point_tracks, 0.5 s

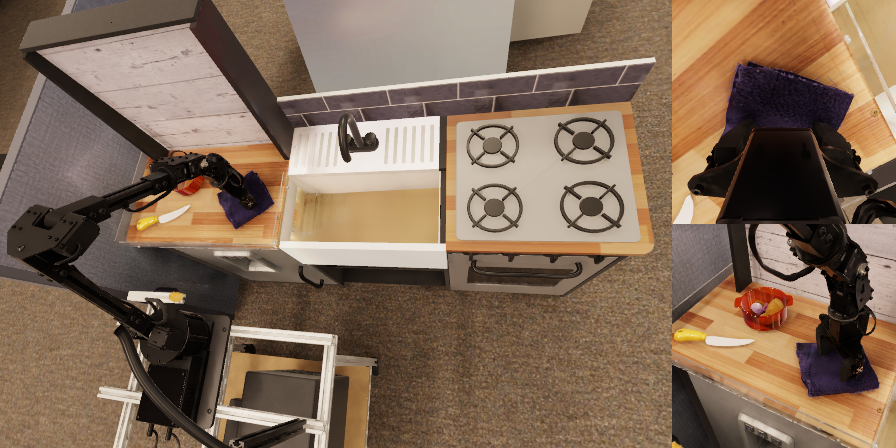R -199 -57 836, 30 31 90, 72 55 -43, 51. Camera 700, -28 -33 -90
0: (210.4, 173.4, 0.727)
1: (233.2, 188.9, 0.851)
2: (253.7, 206.1, 0.820)

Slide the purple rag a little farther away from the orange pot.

0: (206.3, 169.2, 0.717)
1: (230.5, 184.9, 0.841)
2: (251.1, 202.5, 0.810)
